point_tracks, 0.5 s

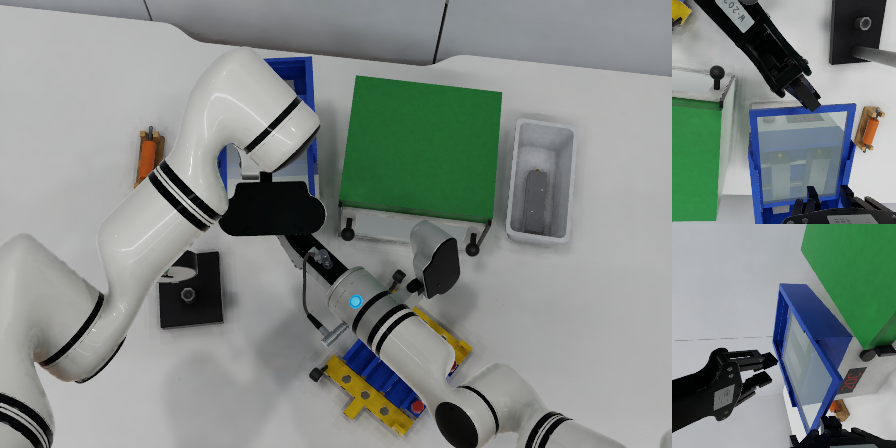R -78 -12 948, -65 -59 48, 17 50 85, 0. L -99 -111 933, -14 -10 98, -99 4 -14, 26. Camera 1025, 0 -32 -95
0: (336.5, 279.6, 0.891)
1: (264.6, 209.0, 0.940)
2: (268.9, 218.0, 0.957)
10: (251.6, 121.6, 0.814)
11: (225.9, 123.7, 0.929)
12: (267.8, 122.9, 0.936)

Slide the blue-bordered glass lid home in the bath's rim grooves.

0: (332.4, 242.1, 0.902)
1: (261.0, 174.1, 0.950)
2: (265.5, 183.4, 0.967)
10: (251.5, 121.9, 0.815)
11: (225.5, 123.9, 0.929)
12: (268.1, 123.1, 0.936)
